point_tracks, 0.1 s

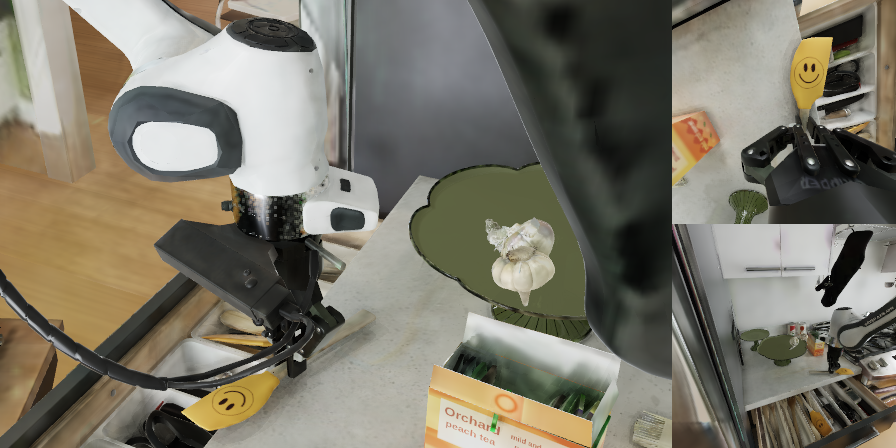R -47 138 849, 1 85 53, -71 -36 60, 17. Camera 585, 0 -85 -52
0: (284.7, 262.1, 0.785)
1: (302.5, 367.9, 0.838)
2: (277.9, 351.3, 0.860)

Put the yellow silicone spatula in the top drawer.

0: (283.2, 223.8, 0.763)
1: (295.4, 331.6, 0.820)
2: (281.5, 322.7, 0.832)
